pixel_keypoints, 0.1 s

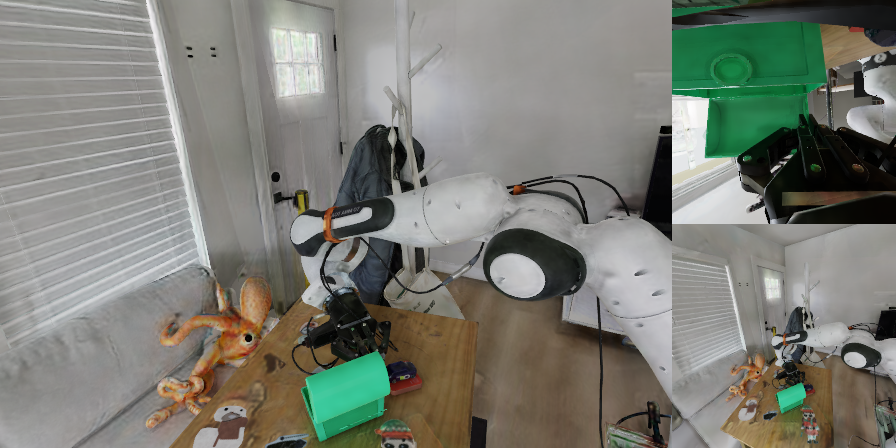R 79 266 663, 38 60 -70, 92 -26 28, 8. Camera 597, -6 -93 -36

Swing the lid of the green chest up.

R510644503531724504541718501
